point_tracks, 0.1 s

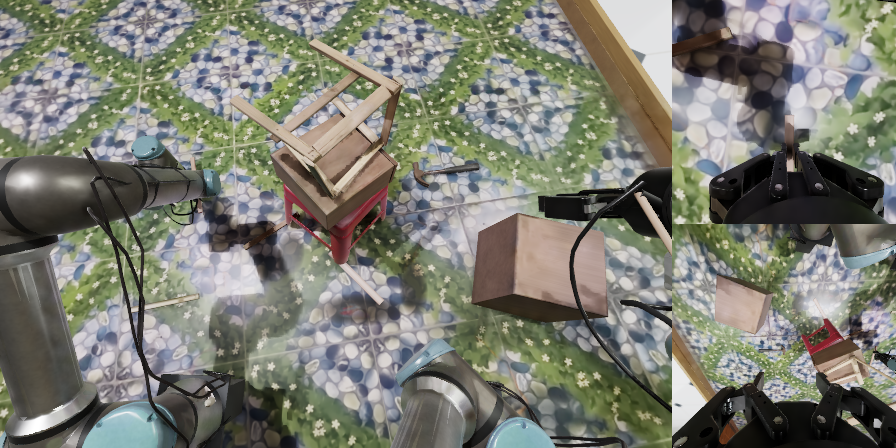R 342 -35 448, -3 -11 99, -99 12 -2, 83. L -506 -97 1120, 2 35 94, -96 28 -9, 13. Camera 1056, -1 -36 -93
0: (659.2, 202.7, 0.328)
1: (604.9, 195.6, 0.449)
2: (535.7, 203.7, 0.447)
10: (181.1, 181.5, 1.008)
11: (192.6, 198.5, 1.118)
12: (201.7, 196.0, 1.121)

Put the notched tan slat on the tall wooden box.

0: (575.0, 236.1, 0.414)
1: (534.0, 219.3, 0.538)
2: (489.6, 243.4, 0.528)
10: (180.4, 194.3, 0.948)
11: (195.9, 209.0, 1.061)
12: (201.7, 208.8, 1.061)
